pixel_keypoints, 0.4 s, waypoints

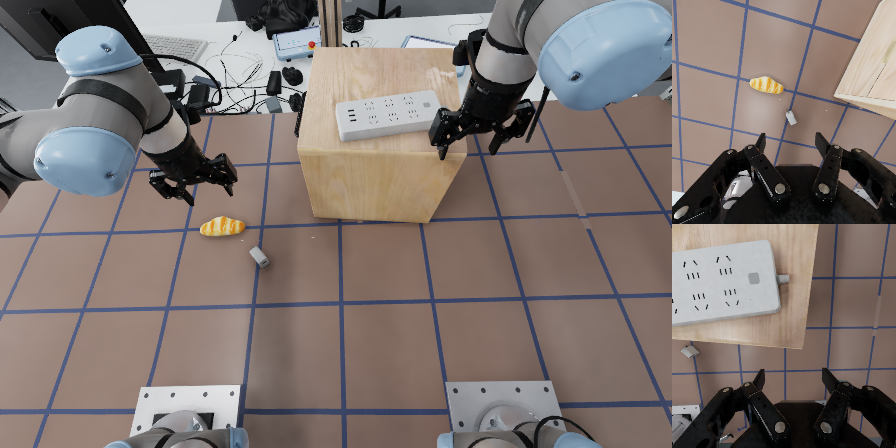R 242 -130 531, 10 46 88, 99 -8 -7, 88. L -266 -57 608, 5 46 89, 96 -25 7, 80. Camera 796, -5 -43 -90

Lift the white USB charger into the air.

L388478707421500682393525670
